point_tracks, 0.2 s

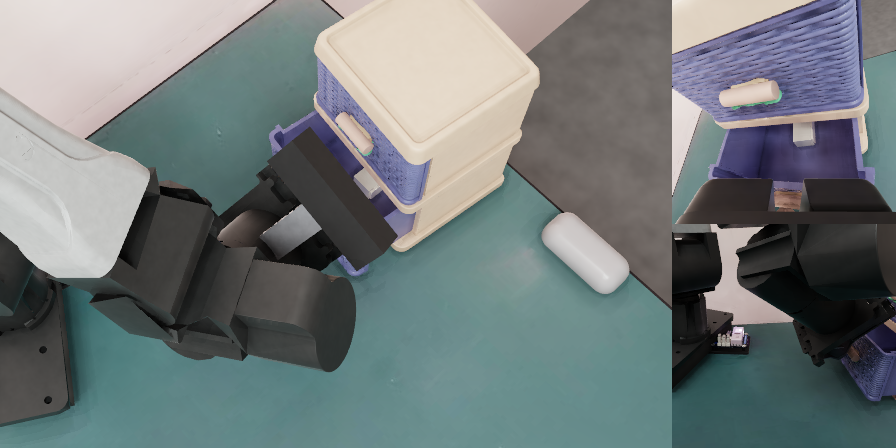R -41 -3 733, 42 -43 80, 63 77 9, 0. Camera 711, 0 -40 -92
0: (207.5, 293.0, 0.637)
1: (277.7, 210.8, 0.732)
2: (293.2, 229.7, 0.734)

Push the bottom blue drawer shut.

0: (243.1, 276.3, 0.642)
1: (311.8, 199.9, 0.737)
2: (326.8, 219.0, 0.738)
